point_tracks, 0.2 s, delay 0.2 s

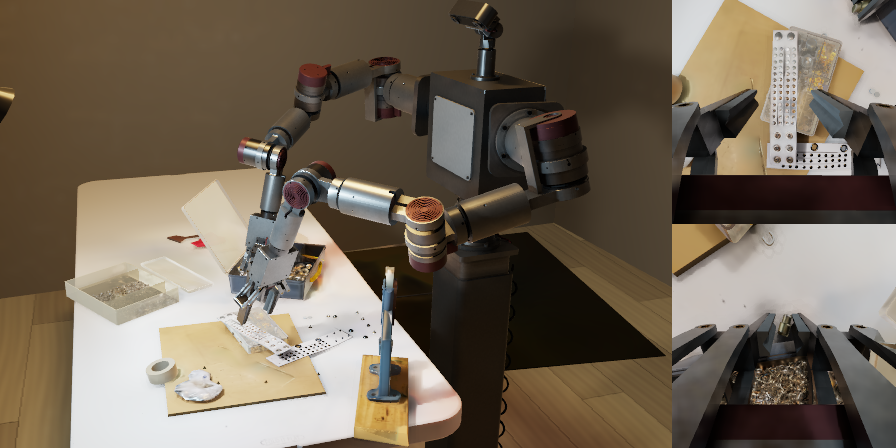R -204 175 1996, -19 96 22, -94 -24 24, 20. L -179 201 1753, -30 75 59, 72 -23 66, 62. Camera 870, 0 -94 -34
0: (262.9, 248.1, 1.970)
1: (262.1, 295.5, 1.991)
2: (247.7, 291.4, 2.001)
10: (268.8, 276.3, 1.682)
11: (269.4, 309.1, 1.780)
12: (240.4, 320.4, 1.726)

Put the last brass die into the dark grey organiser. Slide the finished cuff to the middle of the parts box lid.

0: (263.1, 248.2, 1.970)
1: (258.7, 294.6, 1.994)
2: (251.5, 292.5, 1.998)
10: (266.1, 288.7, 1.703)
11: (266.9, 320.5, 1.802)
12: (237.6, 332.1, 1.747)
